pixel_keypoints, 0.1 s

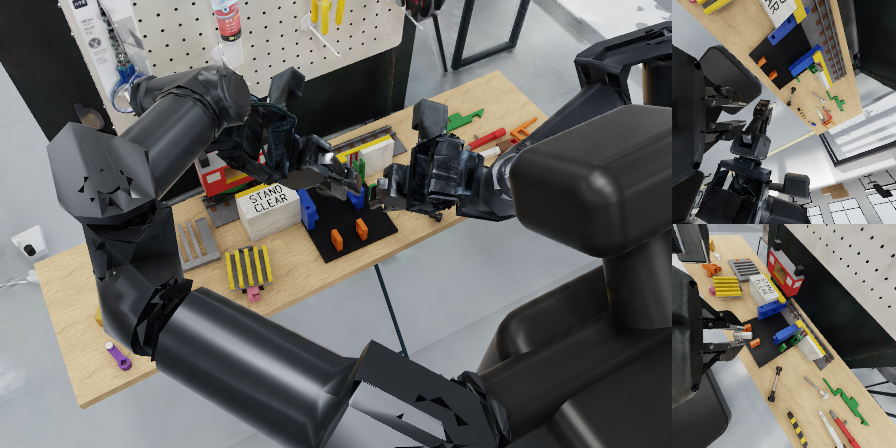R 80 -38 1015, -35 18 92, 93 22 31, 19. L 18 -58 930, 69 33 65, 72 -20 -66, 24. Camera 1080, 0 -56 -83

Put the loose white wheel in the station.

R589444482544463483554465479 L463375508534419490513434497
